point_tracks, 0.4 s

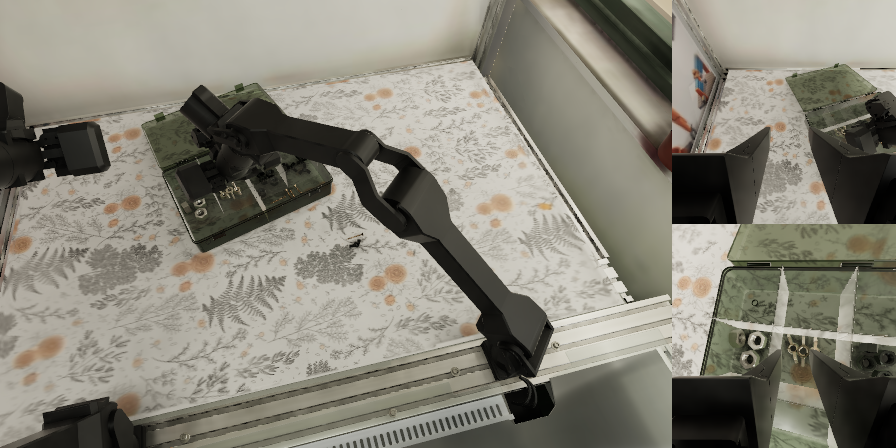R -219 -86 828, -40 23 89, 78 -43 46, 25. L -390 -97 578, -16 -25 95, 98 -17 12, 35. Camera 716, 0 -54 -84
0: (236.4, 157.5, 0.721)
1: (214.0, 184.5, 0.817)
2: (234.7, 175.7, 0.838)
10: (-2.2, 163.4, 0.463)
11: (72.2, 150.0, 0.581)
12: (29.5, 156.1, 0.575)

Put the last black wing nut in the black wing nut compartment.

0: (254.1, 145.6, 0.676)
1: (232.0, 175.1, 0.775)
2: (252.0, 169.5, 0.792)
10: (-2.2, 163.2, 0.463)
11: (72.1, 150.0, 0.581)
12: (29.6, 156.1, 0.575)
